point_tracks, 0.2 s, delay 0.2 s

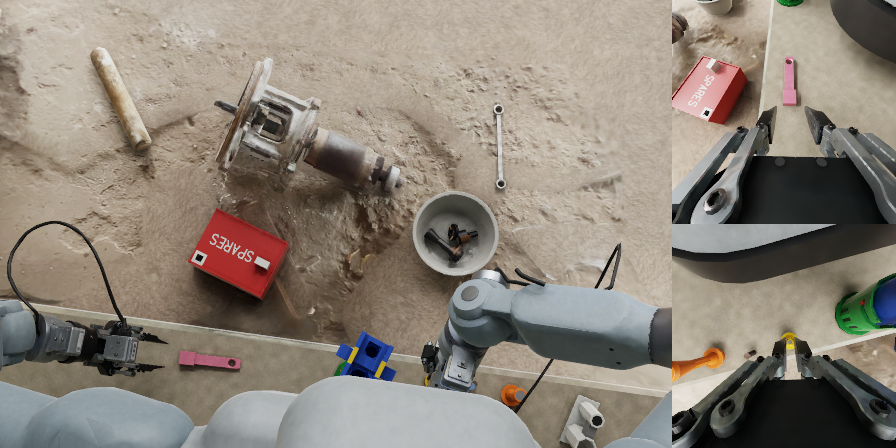R 174 280 1365, -13 51 85, -93 -35 7, 12. L -312 233 1377, 65 23 72, -11 97 -21, 39. Camera 1551, 0 -21 -98
0: (452.0, 357.7, 1.263)
1: (443.1, 385.5, 1.364)
2: (426.1, 378.9, 1.366)
10: (102.4, 346.9, 1.291)
11: (158.3, 371.5, 1.371)
12: (163.5, 338.1, 1.384)

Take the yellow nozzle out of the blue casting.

0: (451.2, 357.6, 1.270)
1: (439.2, 384.1, 1.371)
2: (428.6, 380.0, 1.372)
10: (102.4, 347.0, 1.291)
11: (158.3, 371.7, 1.371)
12: (163.6, 338.1, 1.384)
